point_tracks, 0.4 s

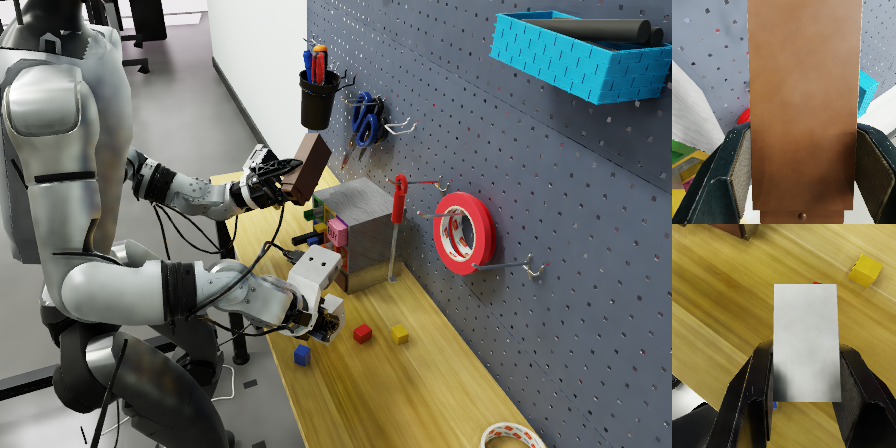R -15 140 761, 41 28 87, 82 29 -49, 27. L -52 -81 864, 91 -25 -34, -42 -53 -73, 51. Camera 605, 0 -84 -55
0: (285.0, 309.1, 0.657)
1: (312.9, 314.8, 0.772)
2: (339.3, 327.3, 0.750)
10: (242.5, 194.4, 0.905)
11: (293.8, 161.4, 0.838)
12: (314.1, 187.4, 0.890)

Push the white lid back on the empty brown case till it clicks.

0: (258.9, 271.0, 0.686)
1: (299.5, 270.8, 0.798)
2: (318.1, 276.9, 0.781)
10: (242.4, 194.3, 0.905)
11: (295.6, 163.6, 0.843)
12: (312.3, 185.1, 0.885)
